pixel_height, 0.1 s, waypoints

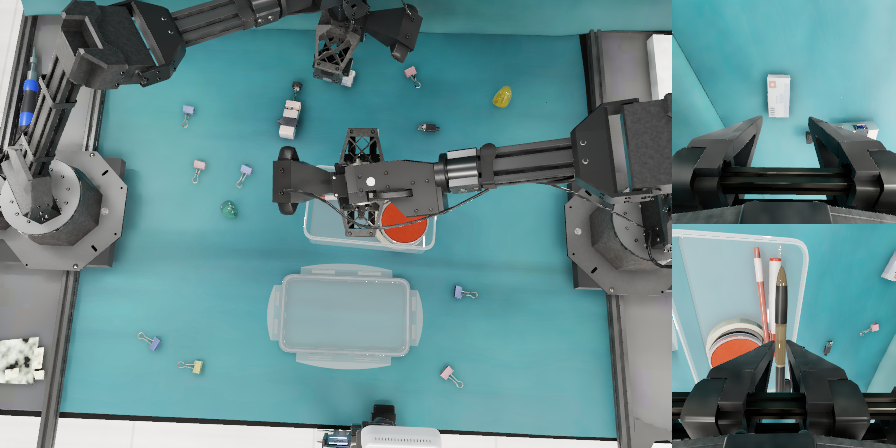R 39 861 280, 6 95 31, 2 -31 95, 10. L 1 894 507, -2 100 0, -28 -1 -96, 46. Camera 969, 0 97 24, 100 0 0

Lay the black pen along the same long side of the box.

R363187058500501499490 L338060075500500500501
